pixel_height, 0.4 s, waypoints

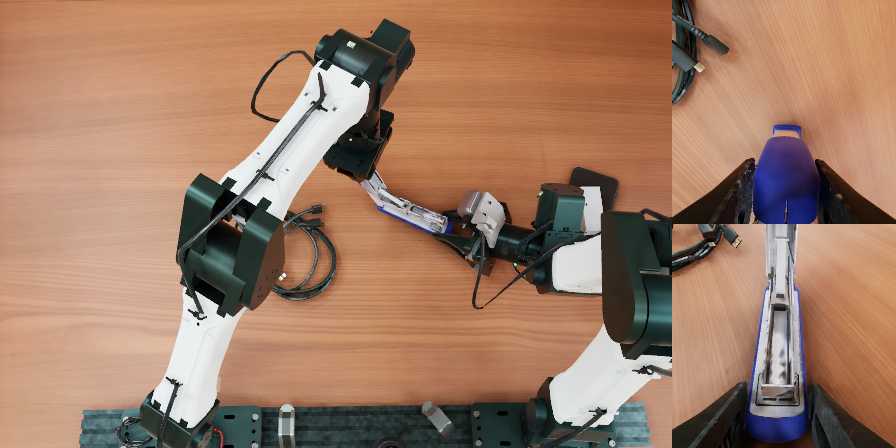R 157 874 288, -80 44 40, 45 0 89, 34. L 22 781 354, 6 100 -6, 41 3 91, 31. Camera 888, -2 95 32, 100 2 0

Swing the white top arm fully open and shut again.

R445227012499501499466 L416193098491505477495
